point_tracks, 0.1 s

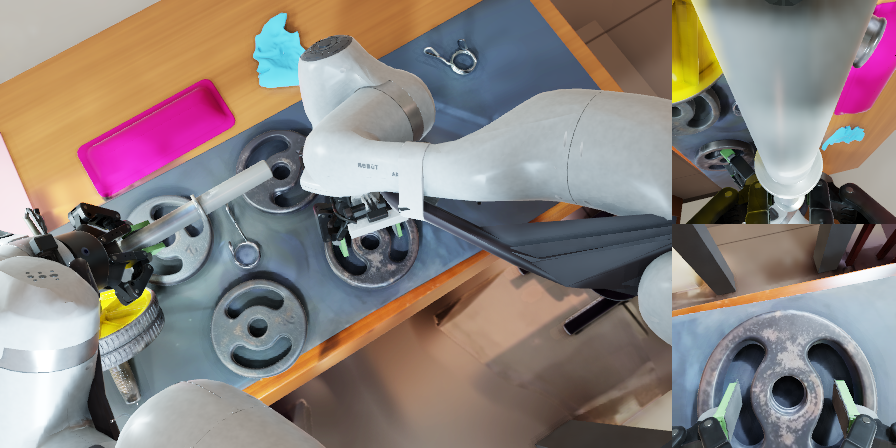R 56 29 1019, 20 72 66, -94 34 -8, 83. L -254 21 858, 34 -19 92, -53 -85 2, 28. Camera 1005, 0 -26 -97
0: (357.7, 184.6, 0.940)
1: (401.7, 231.4, 1.024)
2: (340.8, 253.7, 1.015)
10: (81.7, 262.3, 0.748)
11: (135.9, 224.7, 0.859)
12: (154.6, 255.1, 0.858)

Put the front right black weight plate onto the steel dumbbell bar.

0: (357.7, 184.6, 0.940)
1: (390.1, 235.7, 1.022)
2: (352.6, 249.5, 1.017)
10: (81.8, 262.5, 0.748)
11: (141.5, 233.7, 0.859)
12: (149.3, 246.4, 0.858)
